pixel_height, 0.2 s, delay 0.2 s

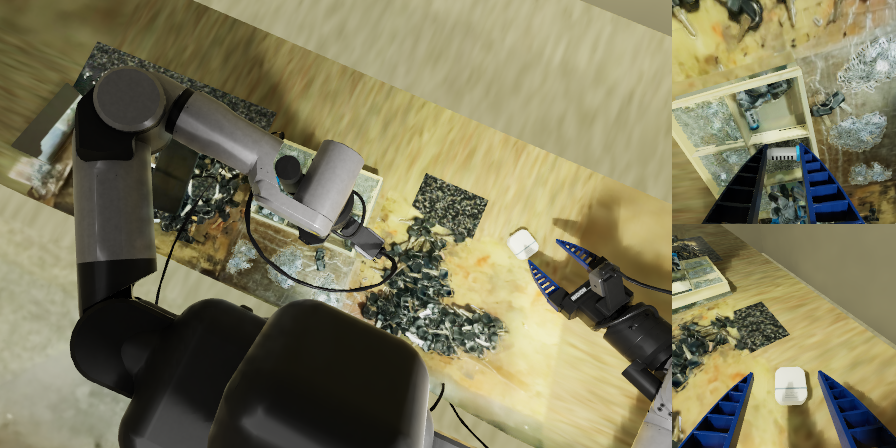R 396 925 97, -51 47 72, 81 0 58, 64. L -17 935 162, 0 100 0, -56 0 -83, 30. Camera 1020, 0 99 17, 100 0 0

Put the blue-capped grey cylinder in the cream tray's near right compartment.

R548256094500500500501 L338225030500476500470
